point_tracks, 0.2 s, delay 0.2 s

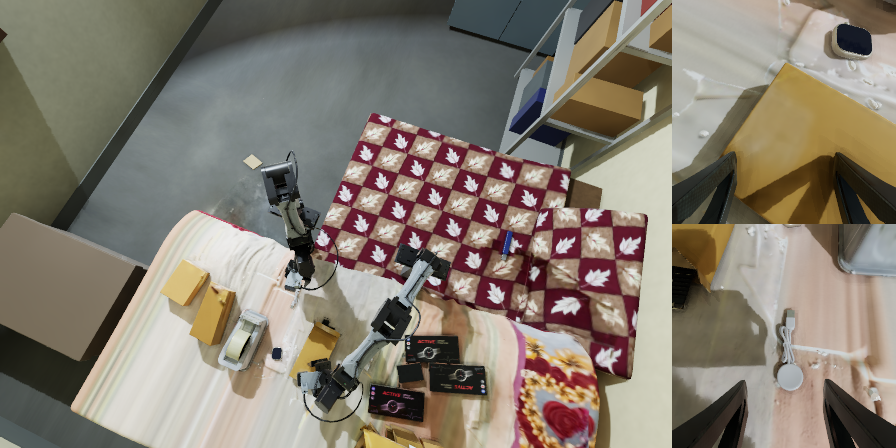R -149 236 1221, -16 80 57, -97 -24 6, 54. L -93 569 1166, -60 25 76, -9 -97 24, 70. Camera 1331, 0 -29 -96
0: (301.4, 261.6, 1.152)
1: (307.4, 286.2, 1.218)
2: (289.4, 281.4, 1.223)
10: (330.1, 378.9, 1.075)
11: (310.5, 361.8, 1.177)
12: (312.2, 387.7, 1.155)

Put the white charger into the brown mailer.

0: (299.3, 260.8, 1.154)
1: (306.8, 284.5, 1.224)
2: (288.6, 280.2, 1.230)
10: (330.3, 377.0, 1.086)
11: (311.5, 359.6, 1.189)
12: (313.3, 385.3, 1.169)
